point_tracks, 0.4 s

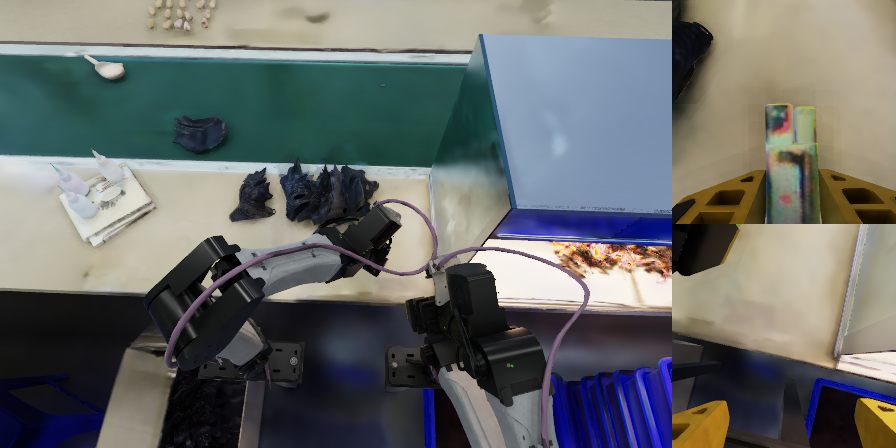R 184 145 697, -11 -9 99, 98 -19 9, 64. L 82 52 830, 32 -1 95, 82 50 -27, 25. Camera 810, 0 -44 -90
0: (462.3, 323.7, 0.578)
1: (412.6, 305.8, 0.694)
2: (455.2, 296.7, 0.701)
10: (358.8, 251.8, 0.716)
11: (381.5, 252.5, 0.824)
12: (364.3, 242.0, 0.836)

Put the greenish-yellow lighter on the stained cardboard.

0: (462.3, 323.6, 0.578)
1: (412.4, 305.8, 0.694)
2: (455.4, 296.6, 0.701)
10: (323.9, 254.5, 0.710)
11: (345.3, 252.3, 0.823)
12: (328.4, 245.9, 0.831)
